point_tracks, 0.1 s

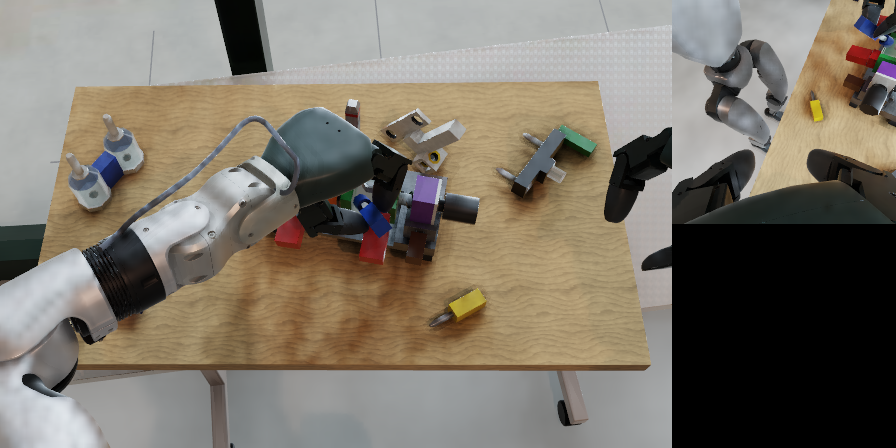R 242 9 613, -57 64 52, -35 -76 55, 41, tips -28 52 125, -26 100 122, -53 37 50. L 32 -9 685, 47 55 69, 77 -63 -2, 13, tips 16 70 117, 19 92 115, 49 35 46. Camera 803, -3 -46 -89
0: (758.6, 131.3, 0.551)
1: (654.2, 264.3, 0.596)
2: (611.7, 207.1, 0.630)
3: (-0.028, 0.052, 0.125)
4: (-0.026, 0.100, 0.122)
5: (-0.053, 0.037, 0.050)
10: (306.4, 130.8, 0.601)
11: (385.8, 202.6, 0.684)
12: (357.4, 225.8, 0.685)
13: (0.016, 0.070, 0.117)
14: (0.019, 0.092, 0.115)
15: (0.049, 0.035, 0.046)

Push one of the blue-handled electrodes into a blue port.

0: (758.5, 131.3, 0.551)
1: (655.6, 266.3, 0.595)
2: (610.3, 205.2, 0.631)
3: (-0.027, 0.053, 0.125)
10: (306.3, 130.8, 0.603)
11: (379.6, 207.0, 0.686)
12: (362.7, 221.0, 0.686)
